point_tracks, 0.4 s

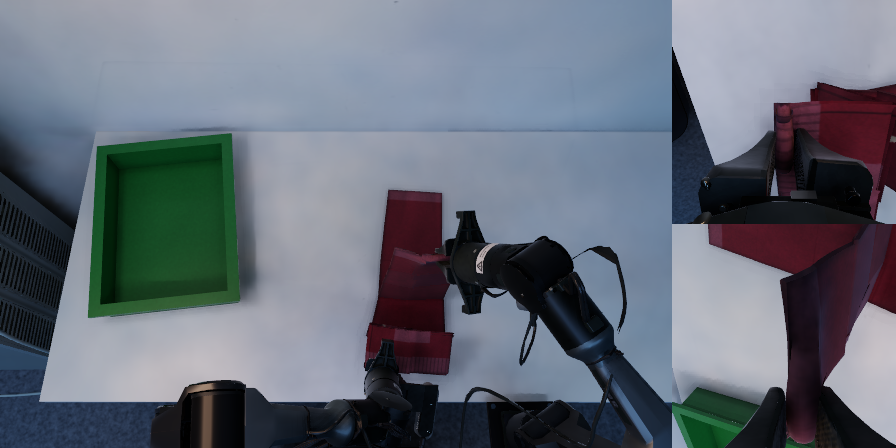R 169 52 825, -28 -2 96, 6 100 4, 11. L 81 263 969, 4 -4 100, 14 -99 -5, 12. Camera 1063, 0 -36 -93
0: (489.0, 265.2, 0.710)
1: (445.0, 247.7, 0.825)
2: (446.1, 268.0, 0.826)
10: (384.3, 393.6, 0.849)
11: (382.0, 361.2, 0.968)
12: (379.6, 378.3, 0.970)

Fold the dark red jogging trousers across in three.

0: (490.8, 265.0, 0.702)
1: (445.8, 249.1, 0.816)
2: (446.4, 262.1, 0.817)
10: (384.3, 393.7, 0.849)
11: (381.6, 364.3, 0.968)
12: (380.0, 375.2, 0.969)
